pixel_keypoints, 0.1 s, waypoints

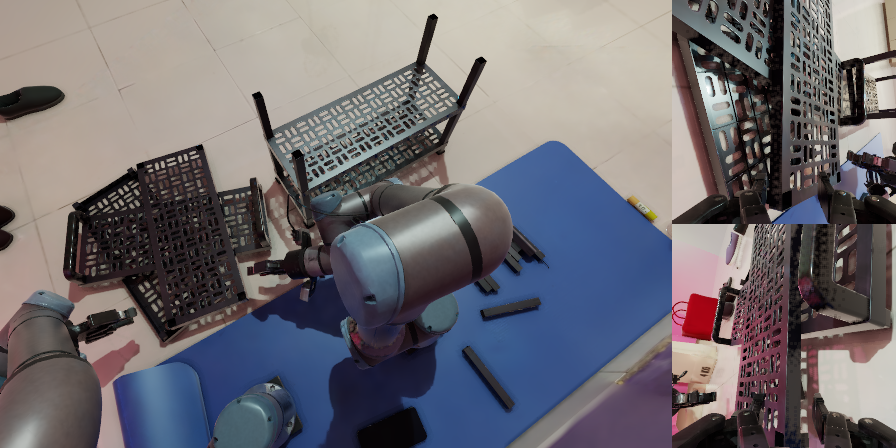R -214 129 931, -88 20 43, 46 17 87, 45. L -515 232 858, 68 -17 72, 56 -52 -65, 48. Camera 1003, 0 -40 -92

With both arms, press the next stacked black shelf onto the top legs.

R436568536393575532411577538 L237667500298632503294644498
